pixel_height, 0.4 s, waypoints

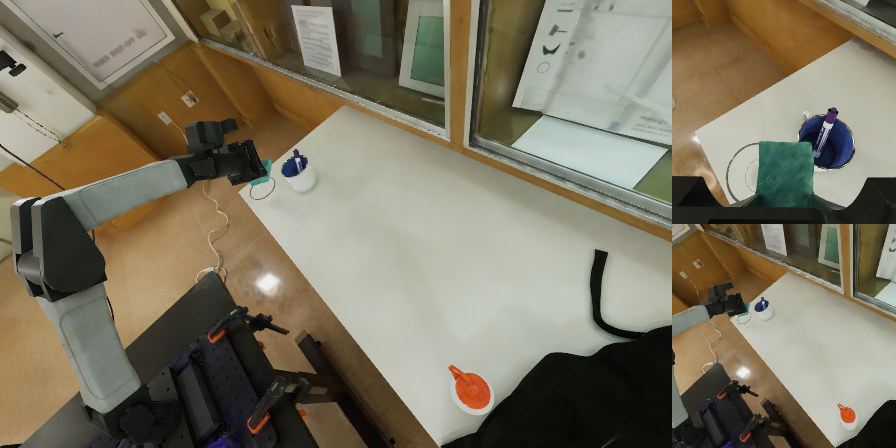R -403 456 542, 0 66 75, 100 -1 1, 47. Camera 617, -28 79 55, 94 33 0

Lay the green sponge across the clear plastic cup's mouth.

R253184121500510503494
